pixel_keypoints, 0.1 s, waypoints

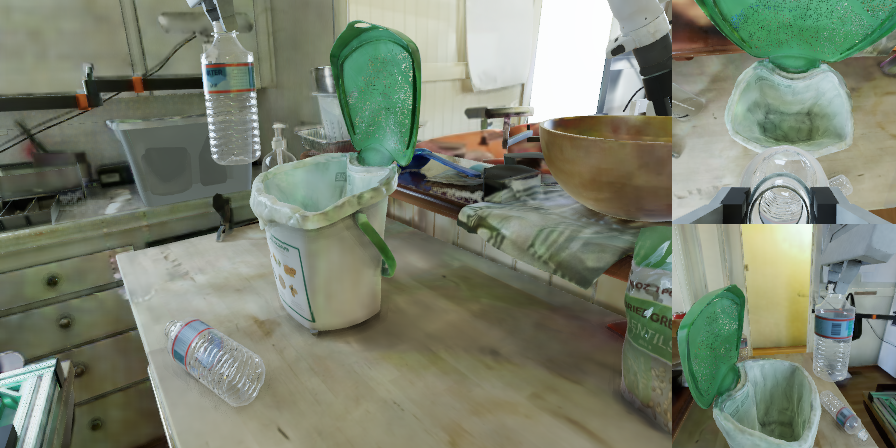R -149 -268 566, 27 86 44, 45 29 -85, 32. Camera 383, -4 -94 -35

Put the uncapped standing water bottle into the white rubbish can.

R423110506452234483456233531
